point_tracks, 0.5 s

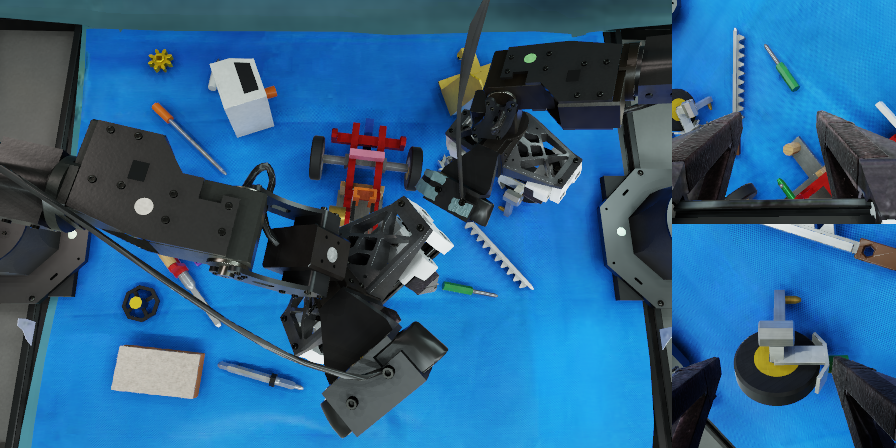R 233 -53 607, 34 41 85, -70 -49 52, 62. L 70 74 428, 64 35 69, -67 69 28, 42. Camera 657, 1 -23 -97
0: (509.5, 132.2, 0.505)
1: (539.9, 198.5, 0.586)
2: (484.2, 170.9, 0.628)
10: (327.5, 267.4, 0.345)
11: (387.4, 323.9, 0.436)
12: (434.7, 281.8, 0.419)

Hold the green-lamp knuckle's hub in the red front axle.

0: (513.6, 140.0, 0.525)
1: (531.4, 199.9, 0.613)
2: (494.7, 181.3, 0.641)
10: (327.5, 267.5, 0.345)
11: (387.5, 323.9, 0.436)
12: (434.7, 281.9, 0.419)
